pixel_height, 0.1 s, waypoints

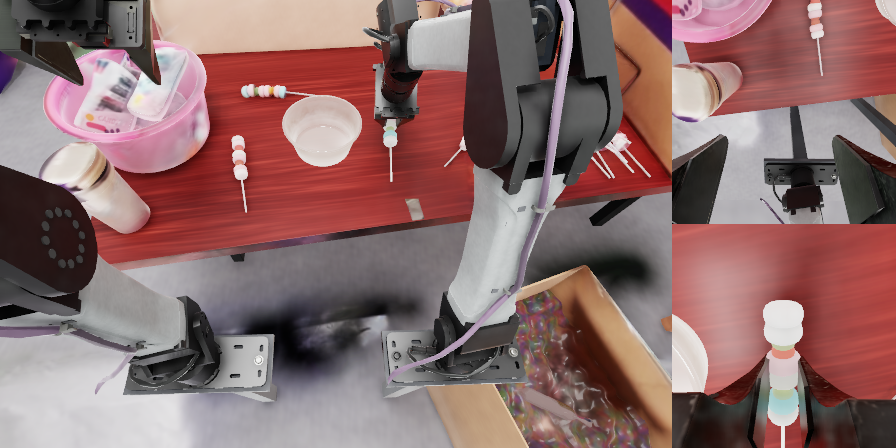R 118 504 540, 5 84 54, 100 -3 -4, 21. L -255 258 354, -3 89 45, 100 1 3, 87. Camera 566, 1 87 50, 100 -1 0

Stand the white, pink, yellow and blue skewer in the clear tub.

R375080137519507499498 L114070308
